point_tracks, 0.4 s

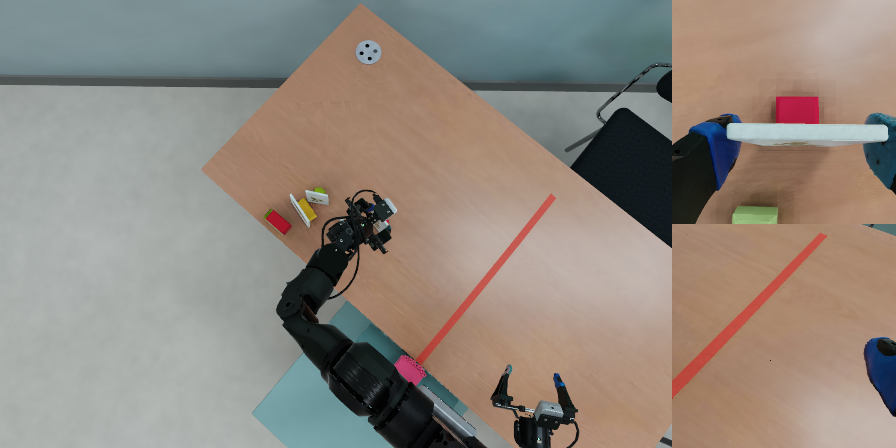R 435 333 1011, 18 -87 45, 98 17 -7, 95. L 116 -14 1204, 52 -24 82, 57 81 -13, 56. Camera 1277, 0 -17 -99
0: (533.3, 432.8, 0.957)
1: (506.3, 369.3, 1.015)
2: (559.1, 379.3, 1.006)
10: (358.1, 230.0, 1.105)
11: (388.4, 230.4, 1.199)
12: (371.4, 207.1, 1.209)

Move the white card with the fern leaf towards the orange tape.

0: (533.3, 432.8, 0.957)
1: (506.3, 369.3, 1.015)
2: (559.1, 379.3, 1.007)
10: (359.5, 231.2, 1.100)
11: (385.2, 225.3, 1.196)
12: (377.2, 214.3, 1.201)
